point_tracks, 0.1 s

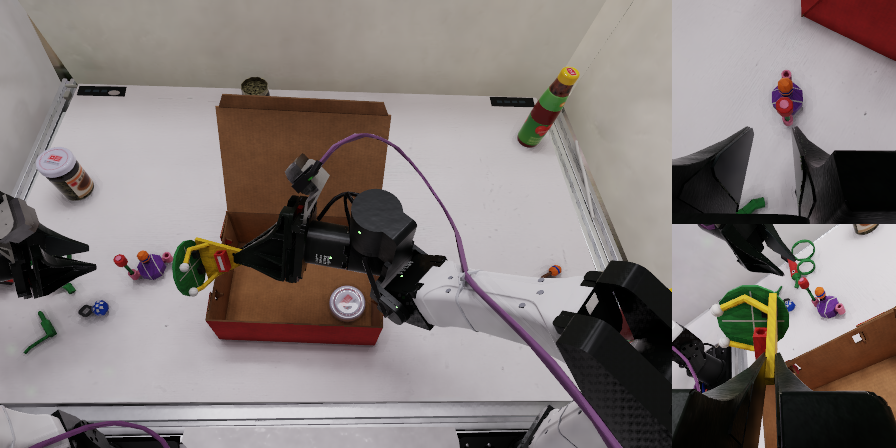R -126 39 569, -98 -17 10, 16 -44 88, 7. L -385 48 631, 75 -21 63, 53 76 -37, 35. Camera 702, 4 -51 -86
0: (329.6, 268.0, 0.557)
1: (240.4, 257.4, 0.557)
2: (247.4, 247.6, 0.581)
10: (-17.6, 279.1, 0.556)
11: (89.2, 270.2, 0.621)
12: (78.1, 241.6, 0.642)

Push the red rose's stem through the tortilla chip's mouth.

0: (330.1, 272.2, 0.574)
1: (243.1, 262.8, 0.570)
2: (247.4, 254.8, 0.588)
10: (-12.1, 279.5, 0.558)
11: (93.7, 271.5, 0.619)
12: (84.0, 243.6, 0.642)
